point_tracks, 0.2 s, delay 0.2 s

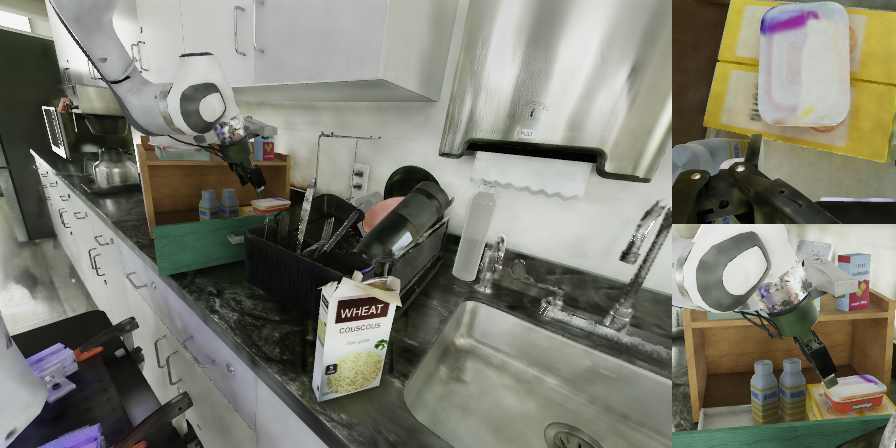R -239 -97 777, 12 70 70, 70 44 -56, 88. Camera 352, 9 -94 -32
0: (237.9, 154.0, 0.693)
1: (244.3, 183.9, 0.807)
2: (263.9, 197.8, 0.746)

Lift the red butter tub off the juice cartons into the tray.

0: (241.8, 160.6, 0.714)
1: (247.5, 188.9, 0.829)
2: (266.8, 202.7, 0.768)
